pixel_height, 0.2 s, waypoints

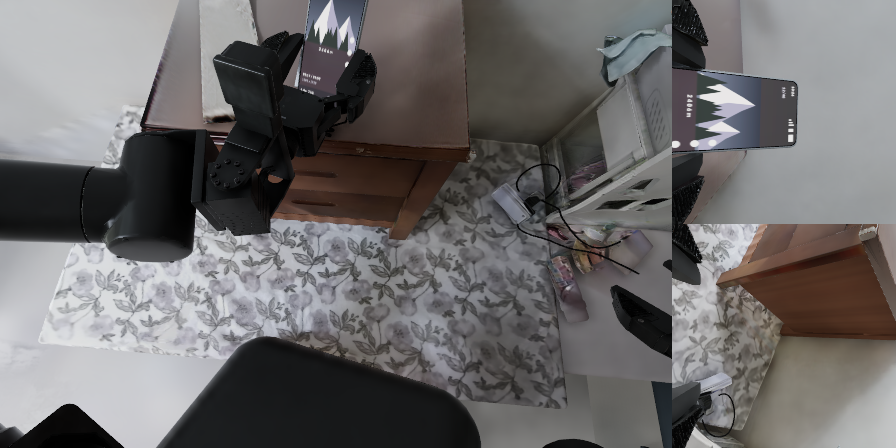R 433 498 91, -31 60 74, 92 -2 39, 82. L -6 350 360, 36 8 93, 93 -4 -36, 73. Camera 931, 0 95 31, 100 0 0

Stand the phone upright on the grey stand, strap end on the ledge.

L332047576499500501477
